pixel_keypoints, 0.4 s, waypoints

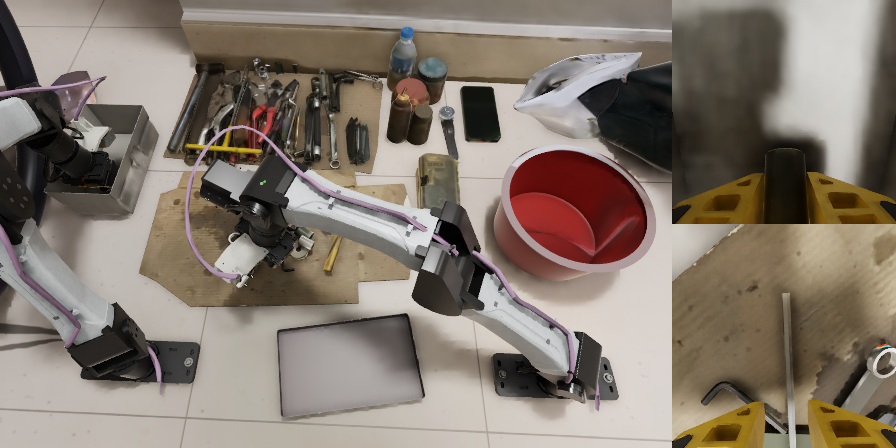R -135 53 716, -22 44 87, -80 -59 10, 22. L -498 -89 833, 3 33 94, 100 1 -3, 20. Camera 722, -2 -46 -89

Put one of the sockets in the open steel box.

R432508537435556532421538532 L234397500284439499260439500
